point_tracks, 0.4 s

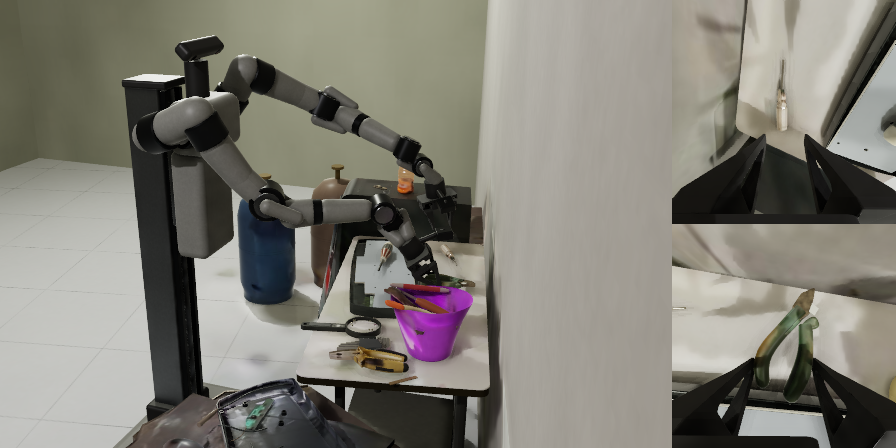R 254 141 1923, 59 75 30, 3 35 -94, 69. L 299 1 2127, 21 91 36, -96 26 -8, 46. Camera 833, 0 -94 -34
0: (408.6, 244.3, 1.887)
1: (432.4, 271.9, 1.965)
2: (437.7, 286.3, 1.881)
10: (434.7, 185.2, 2.084)
11: (430.5, 227.3, 2.124)
12: (452.6, 221.4, 2.130)

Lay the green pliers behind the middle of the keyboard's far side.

0: (411.4, 251.5, 1.897)
1: (436.8, 281.2, 1.956)
2: (439.9, 289.1, 1.911)
10: (434.7, 185.2, 2.084)
11: (430.5, 227.4, 2.124)
12: (452.7, 221.4, 2.130)
